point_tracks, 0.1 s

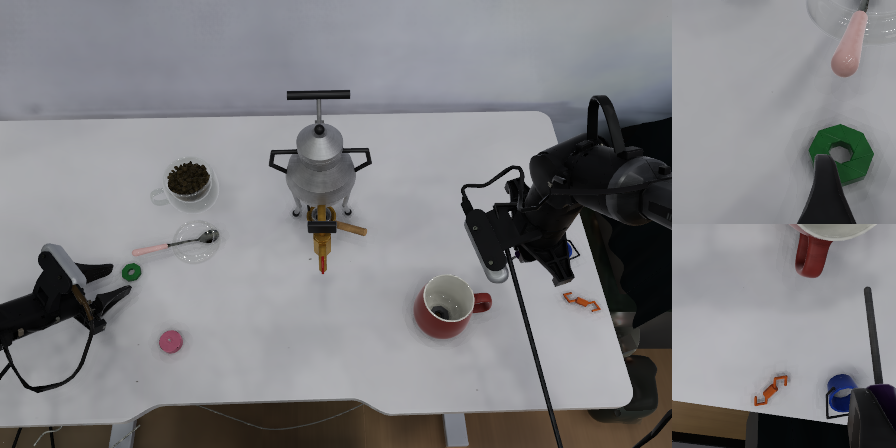R 260 36 709, 13 41 91, -28 -86 42, 11. L -375 97 875, 58 -26 78, 70 65 -31, 44. Camera 850, 1 -49 -87
0: (546.2, 213.2, 0.600)
1: (530.0, 260.3, 0.703)
2: (520.0, 240.2, 0.716)
10: (43.2, 308.3, 0.782)
11: (125.9, 294.1, 0.866)
12: (104.4, 268.4, 0.885)

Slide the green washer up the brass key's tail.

0: (546.1, 213.1, 0.600)
1: (528.1, 256.6, 0.705)
2: (521.7, 243.7, 0.713)
10: (41.3, 309.4, 0.791)
11: (124.6, 294.2, 0.870)
12: (103.2, 268.7, 0.892)
